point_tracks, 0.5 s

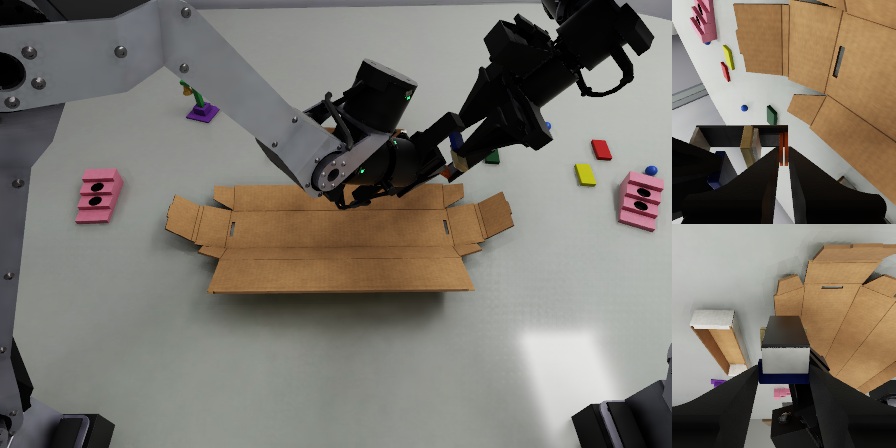R 160 -109 545, -61 50 62, 0 78 -63, 41. L 138 -76 581, 69 -3 72, -62 49 61, 7. Camera 471, 0 -62 -78
0: (549.6, 68.8, 0.471)
1: (458.3, 122.5, 0.564)
2: (467.4, 154.0, 0.526)
10: (383.7, 161.2, 0.495)
11: (431.0, 173.2, 0.589)
12: (446.1, 161.8, 0.573)

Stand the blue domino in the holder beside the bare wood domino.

0: (554.6, 76.7, 0.480)
1: (464.7, 130.1, 0.570)
2: (472.2, 156.2, 0.539)
10: (383.6, 161.4, 0.495)
11: (432.7, 172.0, 0.587)
12: (444.1, 163.5, 0.575)
